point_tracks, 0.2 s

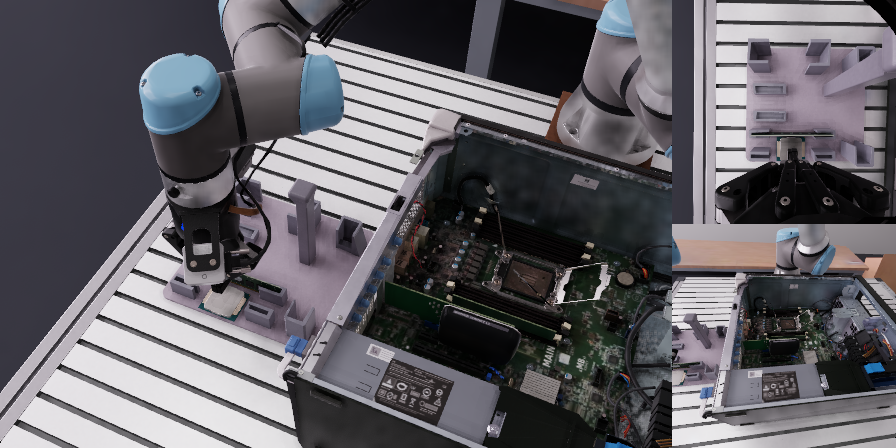R -146 70 953, 1 64 77, 91 31 -27, 0. Camera 828, 0 -64 -77
0: (206.8, 218.1, 0.861)
1: (213.1, 277.1, 0.955)
2: (227.0, 282.3, 0.950)

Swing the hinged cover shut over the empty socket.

0: (208.0, 216.7, 0.858)
1: (214.0, 276.1, 0.953)
2: (227.9, 281.3, 0.947)
